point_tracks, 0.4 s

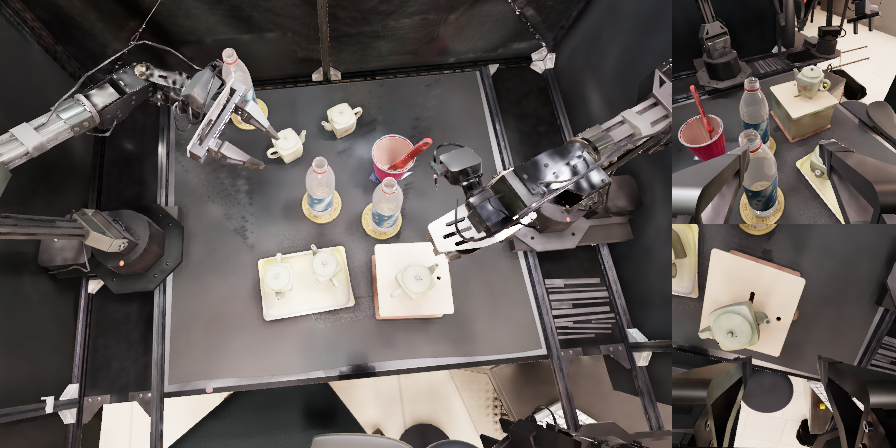R 209 35 665, 2 31 95, 94 -33 9, 52. L -122 -130 708, 85 48 21, -42 86 -29, 52. Camera 933, -1 -30 -95
0: (487.8, 222.8, 0.551)
1: (443.1, 252.8, 0.662)
2: (483.0, 237.9, 0.668)
10: (203.1, 111.9, 0.682)
11: (256.3, 166.3, 0.698)
12: (275.8, 132.8, 0.719)

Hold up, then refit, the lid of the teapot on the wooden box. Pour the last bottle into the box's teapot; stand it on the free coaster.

done
